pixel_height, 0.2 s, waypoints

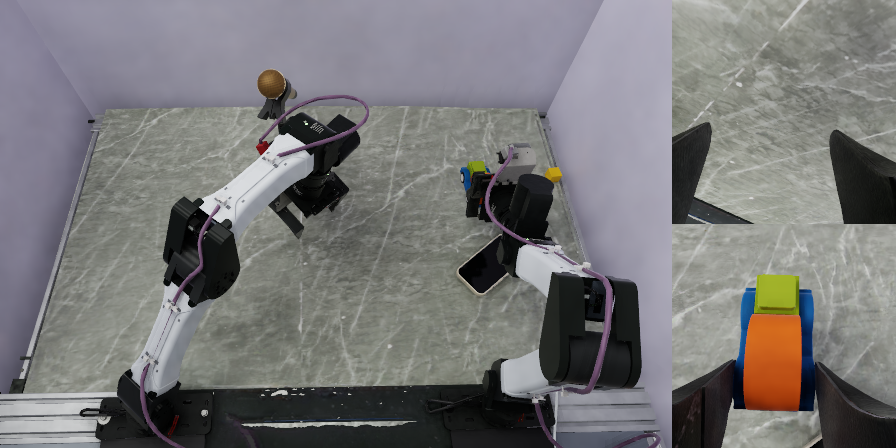R 319 852 590, -9 37 92, 100 1 10, 57. L -33 860 526, -18 97 17, 71 1 70, 87. Camera 968, 2 86 51, 100 -2 0

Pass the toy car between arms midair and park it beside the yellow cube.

R497181114501509499460 L312218108500500500501
